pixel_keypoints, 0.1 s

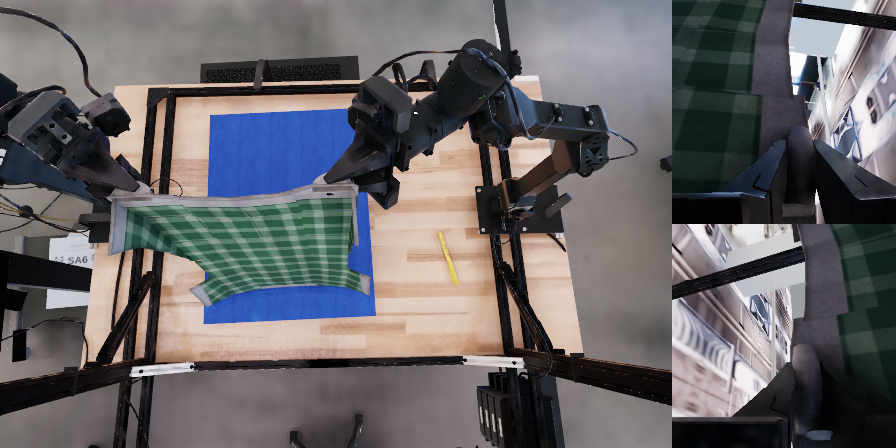R -2 -50 457, -80 53 -28, 4 52 85, 12. L -236 -40 456, 84 50 -18, 1 -36 -93, 12. Camera 1014, -1 -24 -97

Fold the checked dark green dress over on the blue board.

R576396509499469535500480515 L227415522296482536304492511
